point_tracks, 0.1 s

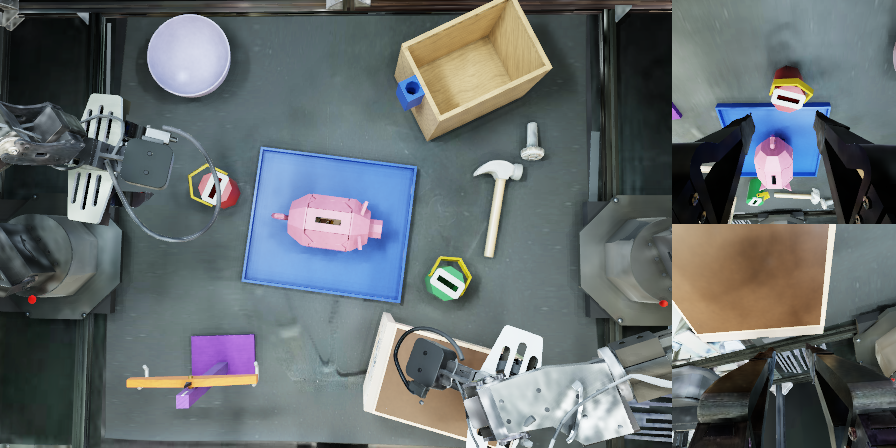R 230 211 657, 35 20 92, 35 -93 8, 21. L -253 -67 687, 29 11 95, 15 -99 7, 47. Camera 853, -3 -7 -100
0: (511.4, 398.2, 0.547)
1: (509.2, 403.4, 0.656)
2: (519.5, 372.6, 0.659)
10: (80.2, 152.2, 0.573)
11: (152.5, 149.7, 0.690)
12: (143.9, 198.2, 0.685)

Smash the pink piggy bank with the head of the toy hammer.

0: (517.1, 418.5, 0.549)
1: (523.3, 422.3, 0.653)
2: (532.8, 395.5, 0.655)
10: (81.0, 149.8, 0.570)
11: (153.7, 147.8, 0.687)
12: (145.3, 195.7, 0.682)
